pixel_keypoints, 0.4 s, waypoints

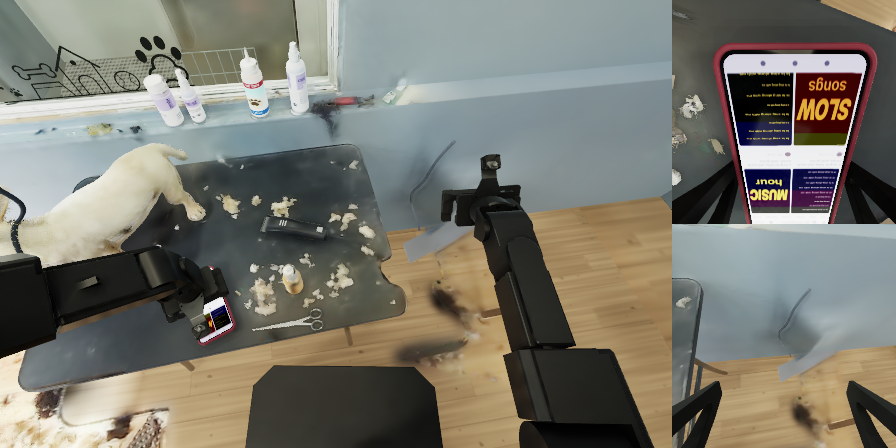R 289 -66 648, 7 -43 90, 99 -6 -11, 99. L -297 177 682, 1 50 87, -87 43 -23, 82. Base. Camera 709, 0 -50 -87

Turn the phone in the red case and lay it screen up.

L350591507360619520387613492 B500500500
